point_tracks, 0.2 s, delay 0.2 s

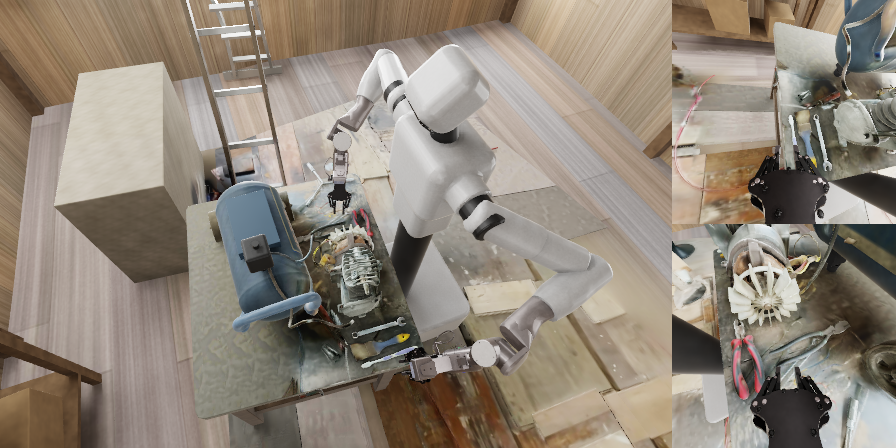R 12 -50 1434, -3 97 25, -100 -5 6, 25. L 191 397 1051, -67 35 66, -17 -93 32, 24. Camera 1221, 0 -55 -84
0: (340.1, 179.2, 1.405)
1: (345.0, 211.1, 1.433)
2: (333.2, 210.6, 1.435)
10: (441.8, 362.6, 0.972)
11: (403.1, 358.9, 1.058)
12: (406.7, 375.5, 1.044)

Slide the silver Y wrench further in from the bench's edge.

0: (331.3, 161.3, 1.459)
1: (329.0, 192.7, 1.487)
2: (318.8, 189.5, 1.496)
10: (441.9, 362.6, 0.972)
11: (403.2, 358.9, 1.058)
12: (406.8, 375.6, 1.044)
